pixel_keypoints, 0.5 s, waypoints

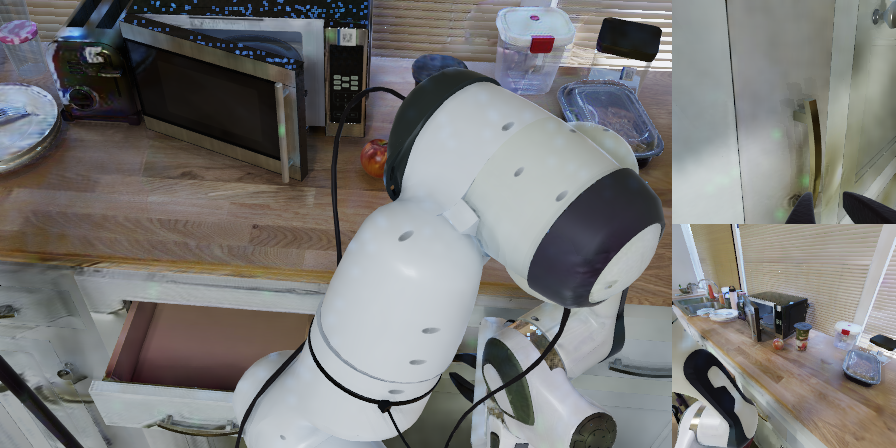R 201 237 1087, -29 -4 96, -7 100 2, 24. Camera 833, 0 -69 -72

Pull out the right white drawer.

R650730547615686542613720542
